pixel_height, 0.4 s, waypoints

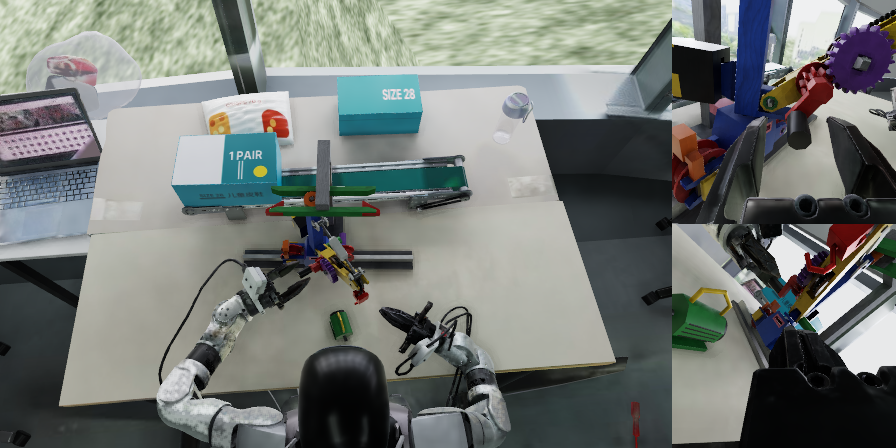R 87 972 281, -87 -20 45, 42 -76 49, 0. L -89 941 354, 84 -2 55, 54 -17 -83, 41. Camera 1063, -1 90 45, 100 2 0

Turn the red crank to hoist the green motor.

R386311091500500500500 L303273119500500501459
